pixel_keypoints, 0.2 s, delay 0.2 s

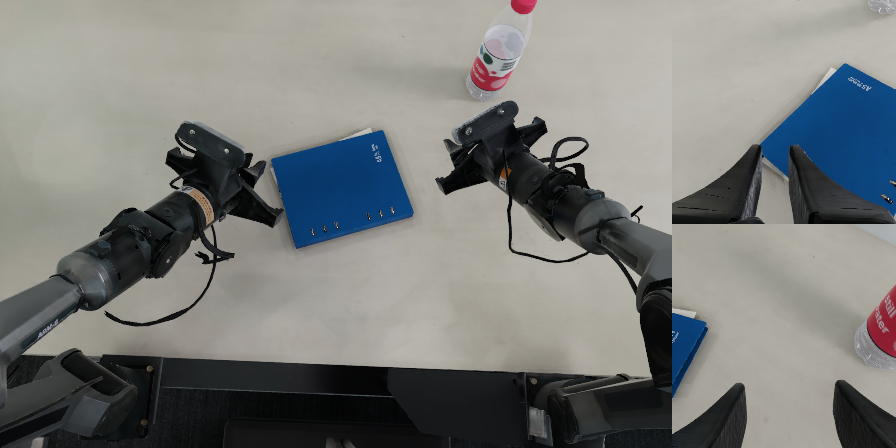R 191 -127 855, -31 -48 82, 85 -52 2, 48. L -113 -79 789, 40 -44 80, 85 50 -14, 14. Camera 865, 1 -31 -95

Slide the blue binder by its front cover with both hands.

R650431554582408532595389538 L413470580464439576452427575
